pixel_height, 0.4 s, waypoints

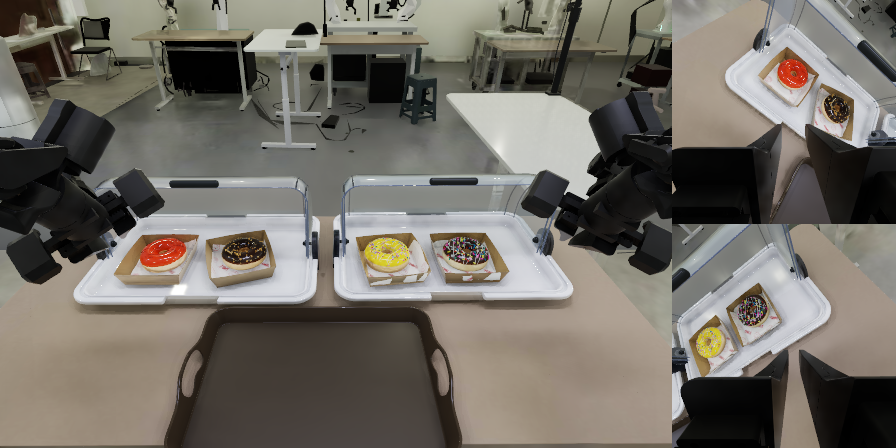R 351 349 508, 3 81 59, 84 30 -46, 10. L -331 344 500, -10 76 64, 78 -34 53, 21. Camera 553, 0 54 84, 100 0 0

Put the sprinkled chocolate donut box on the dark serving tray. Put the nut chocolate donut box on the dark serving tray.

R534250157484534530501 L172252159489456466501
